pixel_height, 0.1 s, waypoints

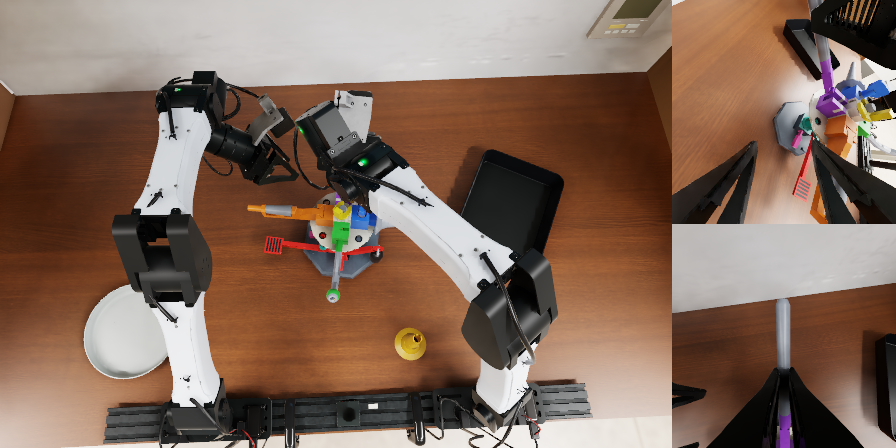R 27 686 435, 6 68 73, 100 1 -10, 11. L -92 735 405, 75 66 -2, 37 -44 -82, 55. Camera 903, 0 93 37, 100 0 0

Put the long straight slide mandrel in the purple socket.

R349143214499499500489 L287167169500500500501
